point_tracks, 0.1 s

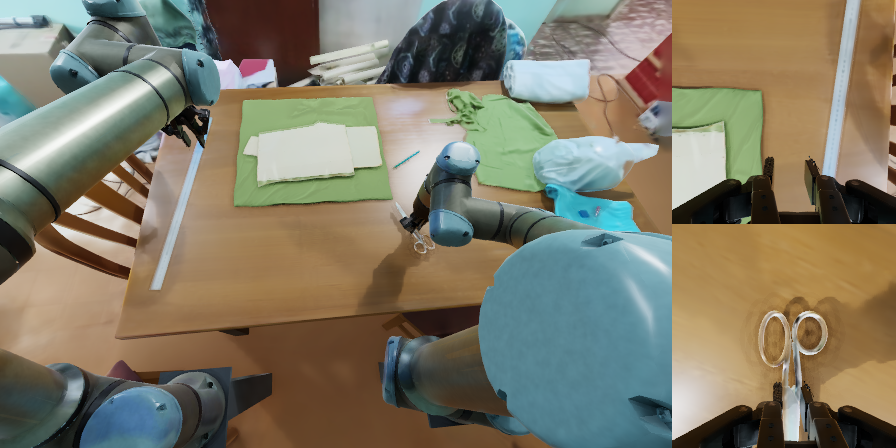R 228 11 811, -3 44 90, -89 39 -23, 18. L -364 -214 714, -4 44 90, -100 6 -7, 31. Camera 757, 3 -44 -90
0: (427.7, 207.2, 0.704)
1: (419.5, 225.1, 0.815)
2: (408.8, 230.2, 0.807)
10: (171.3, 101.7, 0.607)
11: (184.3, 141.2, 0.712)
12: (204.5, 140.3, 0.716)

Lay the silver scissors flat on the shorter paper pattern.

0: (428.1, 198.0, 0.676)
1: (416.9, 219.0, 0.785)
2: (411.1, 221.8, 0.781)
10: (171.4, 101.7, 0.607)
11: (184.4, 141.2, 0.712)
12: (204.6, 140.3, 0.716)
